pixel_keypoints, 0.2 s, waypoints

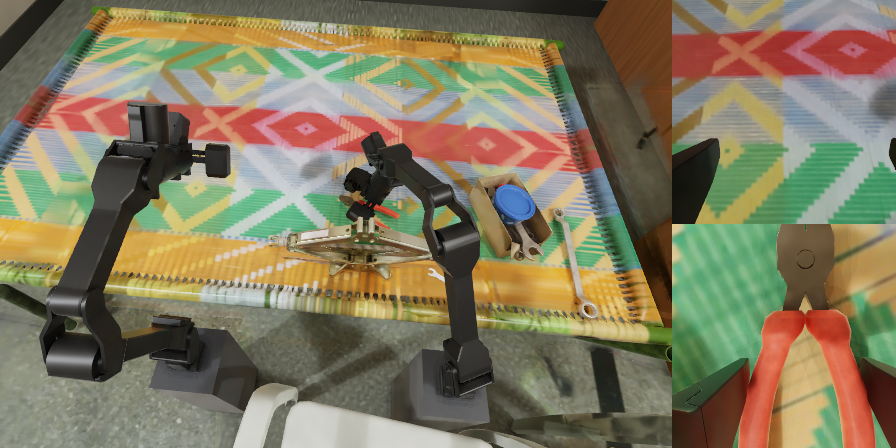R 84 -41 1030, -21 44 87, 53 -70 48, 52. L -293 -149 773, 5 -33 94, 100 9 -2, 86. Camera 885, 2 -53 -85

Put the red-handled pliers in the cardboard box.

R579412439563457459570447437 L334409500
